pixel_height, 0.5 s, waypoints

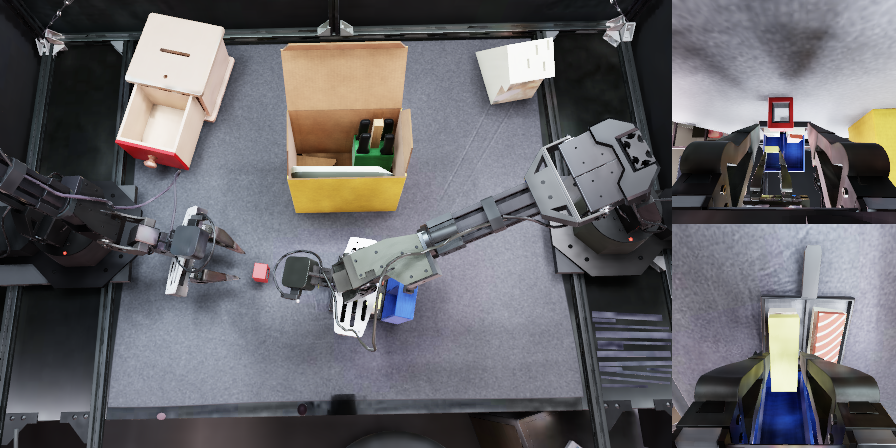R 28 945 151, 1 100 1, 17 -1 99, 25. L -186 966 213, 80 58 -14, 17 0 99, 43. Camera 1010, -1 96 29, 100 1 0

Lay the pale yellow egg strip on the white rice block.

R356298049501500500475 L237264045500500500500
